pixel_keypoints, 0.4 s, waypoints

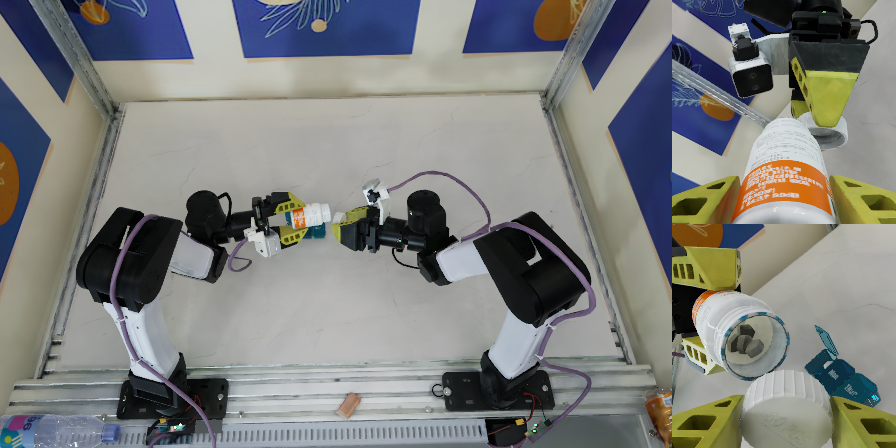R 9 -1 967, -93 -16 34, 37 -41 83, 40. L -66 -14 942, 98 -15 9, 11 91 41, 42. Camera 956, -2 -50 -86

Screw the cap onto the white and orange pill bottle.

R575508500514495506517484465 L417492493479488480477473501
